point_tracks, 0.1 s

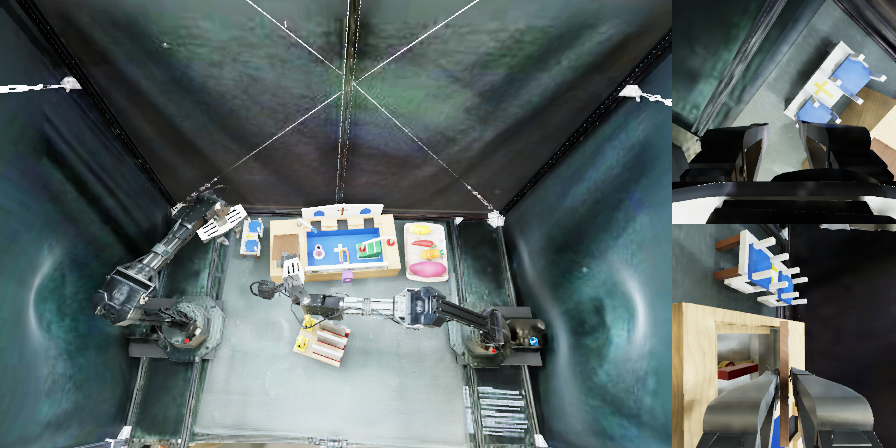R -162 104 1183, -41 -55 73, 0 -80 -60, 6. L -337 47 1186, -2 43 90, 81 -52 27, 26. Camera 1249, 3 -43 -90
0: (298.1, 281.0, 1.096)
1: (285.9, 259.2, 1.191)
2: (285.2, 253.3, 1.175)
10: (221.6, 222.4, 1.078)
11: (237.5, 234.7, 1.192)
12: (224.9, 242.3, 1.180)

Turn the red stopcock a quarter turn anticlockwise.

0: (298.1, 281.5, 1.106)
1: (286.3, 259.2, 1.200)
2: (285.7, 254.6, 1.188)
10: (221.6, 222.4, 1.078)
11: (237.6, 234.7, 1.192)
12: (225.0, 242.3, 1.180)
